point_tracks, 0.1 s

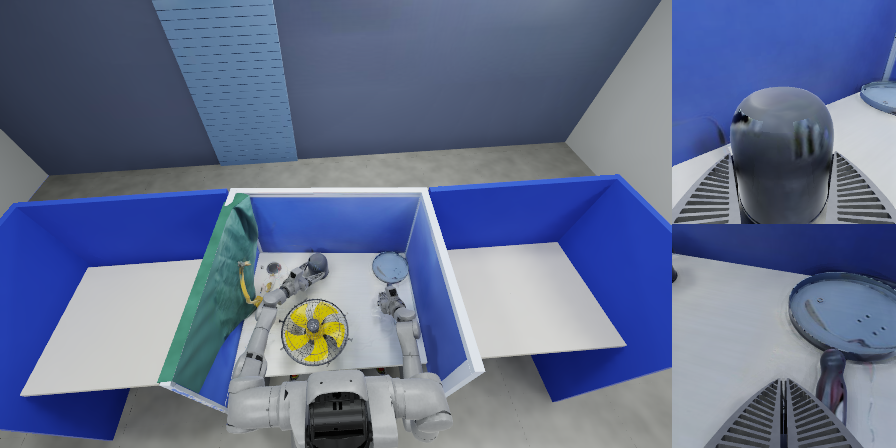R 233 361 1504, -17 -8 98, 96 -22 15, 2. L -111 238 1567, 54 -34 77, 81 44 -38, 100. Camera 1421, -3 -63 -77
0: (389.9, 302.9, 1.386)
1: (379.6, 295.3, 1.502)
2: (383.8, 294.2, 1.505)
10: (300.9, 279.6, 1.475)
11: (324.2, 274.4, 1.544)
12: (306.4, 263.1, 1.590)

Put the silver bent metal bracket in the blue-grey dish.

0: (389.9, 302.9, 1.386)
1: (379.9, 295.2, 1.502)
2: (383.5, 294.2, 1.505)
10: (300.2, 280.5, 1.475)
11: (323.2, 275.1, 1.545)
12: (306.0, 264.2, 1.589)
